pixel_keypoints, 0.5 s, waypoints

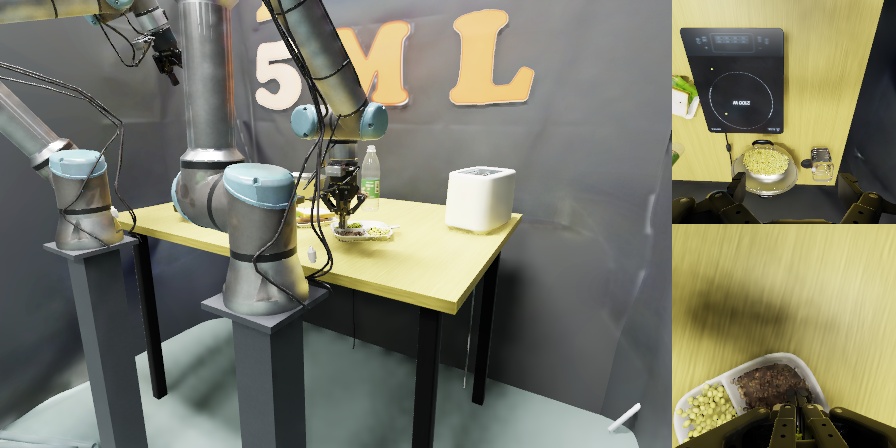R 20 -1 1063, 0 97 26, -95 -8 31, 4. L -480 -448 1259, 28 74 61, -84 -11 52, 88. Camera 311, 0 -97 -25

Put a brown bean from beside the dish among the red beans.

R518440497522506498515505496
